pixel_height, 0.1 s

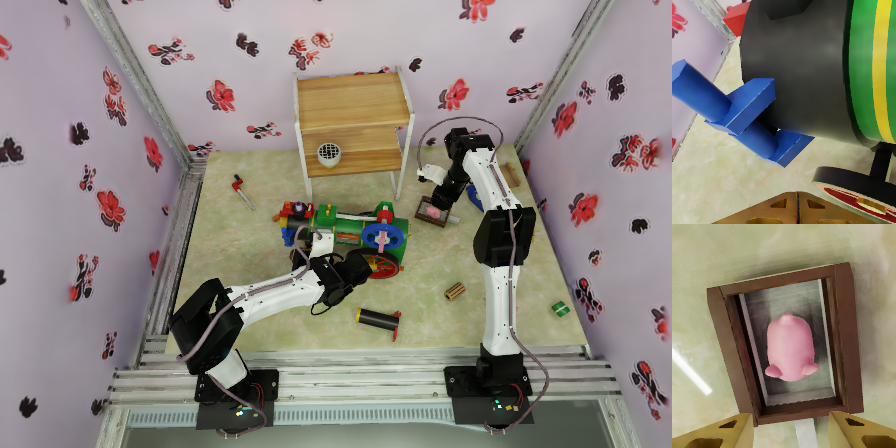R 295 876 616, -10 99 5, 55 1 83, 31. L -107 809 417, -47 42 78, 84 49 24, 0. Camera 961, -2 85 53, 100 2 0

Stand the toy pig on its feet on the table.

R440202076502495500499 L301252152
